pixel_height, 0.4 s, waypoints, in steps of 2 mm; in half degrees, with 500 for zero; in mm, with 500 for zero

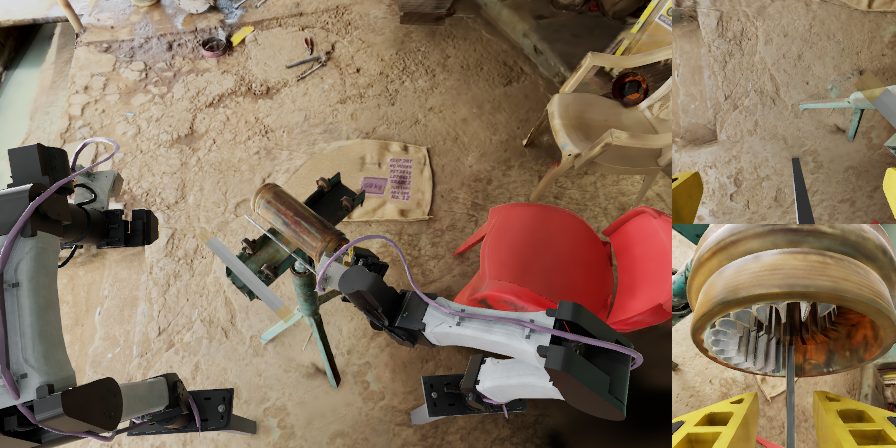R 26 740 358, -29 47 84, 39 -74 54, 28. L -396 591 342, -2 91 42, 100 0 7, 94. Camera 1583, -1 86 52, 100 1 0

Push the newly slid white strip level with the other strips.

R362266423506491508501 L121232496
